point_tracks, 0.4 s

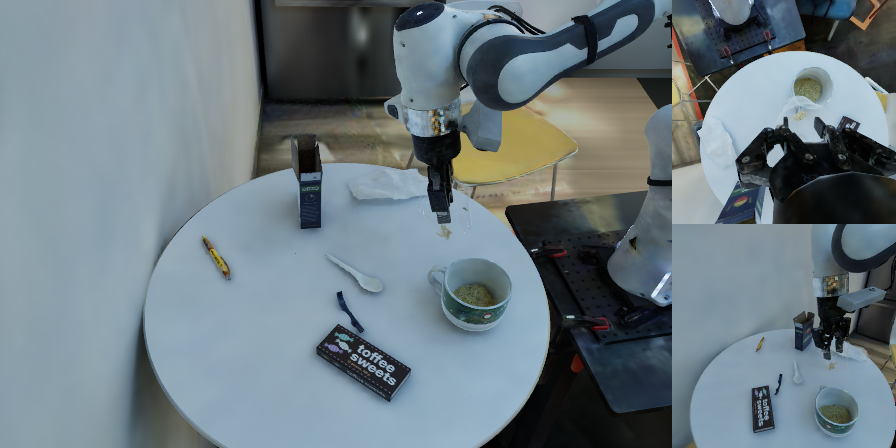R 188 -28 1073, 22 76 62, -21 65 -73, 51. Camera 922, 1 -72 -69
0: (437.3, 149.7, 1.000)
1: (447.2, 195.0, 1.099)
2: (443.9, 221.1, 1.048)

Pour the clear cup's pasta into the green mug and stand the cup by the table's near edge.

0: (471.7, 158.4, 0.969)
1: (488.0, 203.7, 1.063)
2: (484.2, 231.3, 1.012)
